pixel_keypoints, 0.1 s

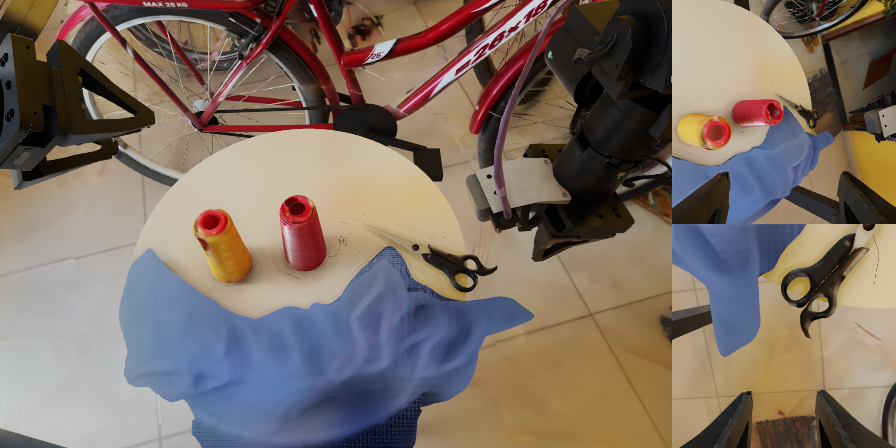R 213 15 527, -15 61 78, -16 -79 59, 33. L -175 -74 397, 64 0 77, 73 -29 -62, 55. Camera 565, -4 -52 -85

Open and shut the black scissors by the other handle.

done
